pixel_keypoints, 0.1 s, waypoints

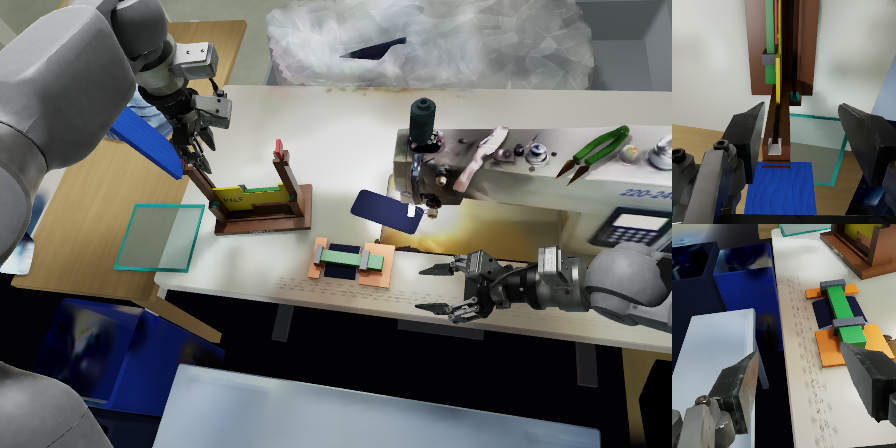R 147 111 763, -78 12 62, 19 -89 41, 58. L -227 -118 811, 11 44 89, -1 90 -44, 50. Camera 870, -16 -44 -88

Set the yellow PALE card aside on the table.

R656595501583633499589564502 L354331536377417533382374529
